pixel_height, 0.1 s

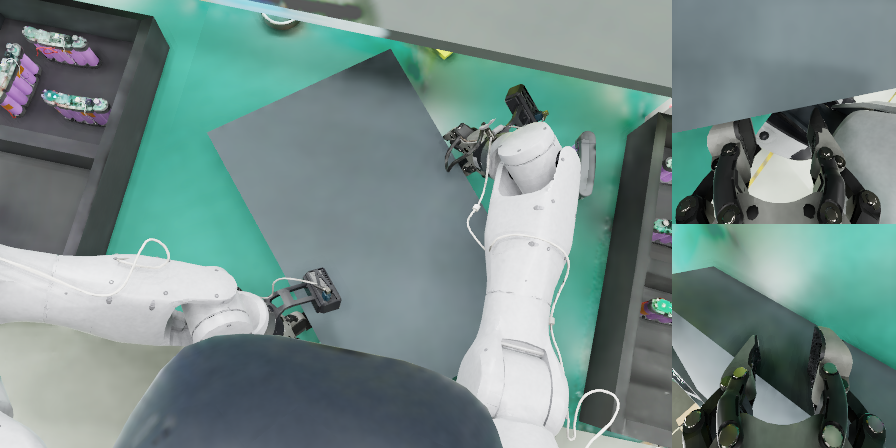R 216 980 360, -27 86 44, 60 51 -62, 49. L -50 978 6, 45 87 -19, 44 -40 -80, 48. Camera 1068, 0 98 22, 100 0 0

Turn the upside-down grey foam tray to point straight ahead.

R455146090500499499499 L311348091499498500499
